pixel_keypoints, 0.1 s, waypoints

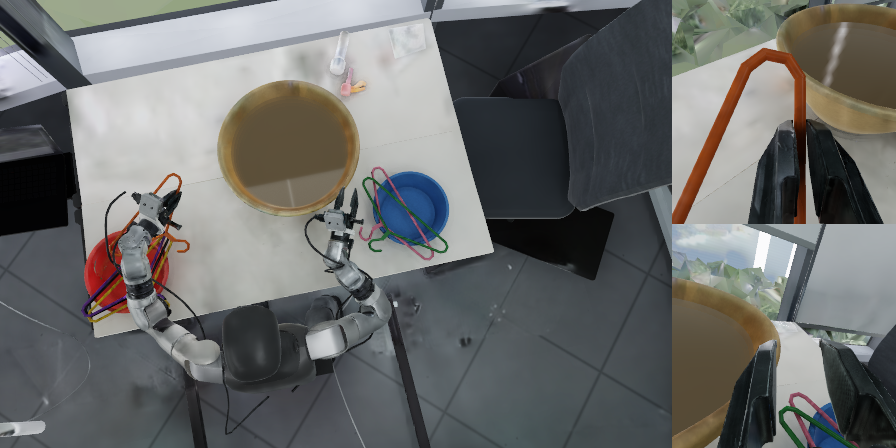R 33 -84 1286, 20 -97 13, 94 15 -32, 26. L -404 -76 1268, 43 -74 52, 89 44 -11, 7. Camera 1478, 0 -20 -98

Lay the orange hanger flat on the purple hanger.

R506523502507455508526460508 L308517507340467507335462506
